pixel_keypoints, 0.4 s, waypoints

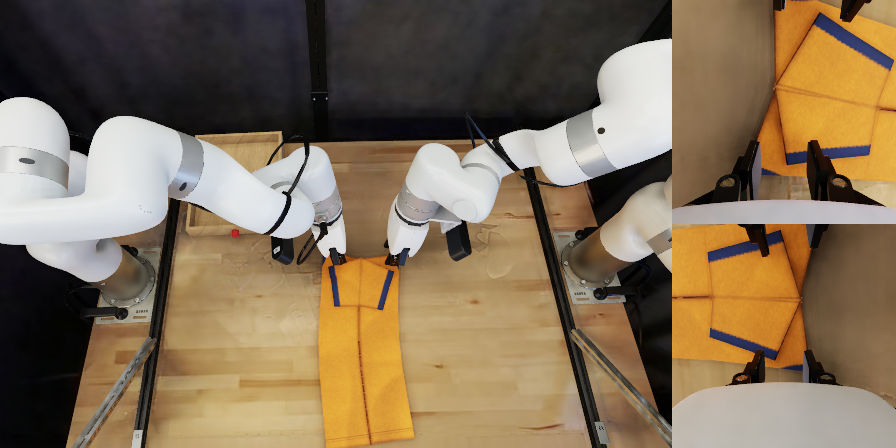R 126 65 959, -17 59 79, 3 -80 60, 37. L 4 64 969, 18 58 79, 12 79 -60, 36. Camera 964, 0 -43 -90

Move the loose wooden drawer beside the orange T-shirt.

R575501488559554506557516498 L488506478499559496498520489
